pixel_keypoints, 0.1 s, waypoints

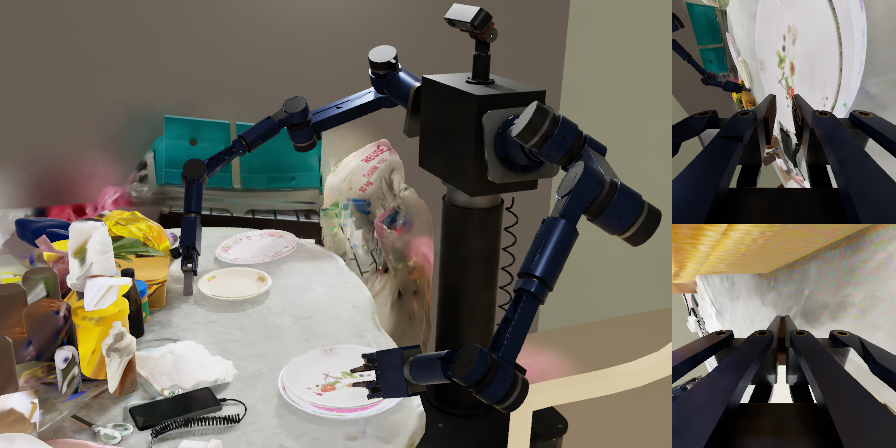R -372 164 1963, 1 94 -34, 0 34 94, 0. L 44 280 1428, -47 23 86, 14 97 -18, 17. Camera 851, 0 -94 -34

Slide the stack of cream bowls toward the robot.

R355529501352595501353598501 L559724497526748496523713497
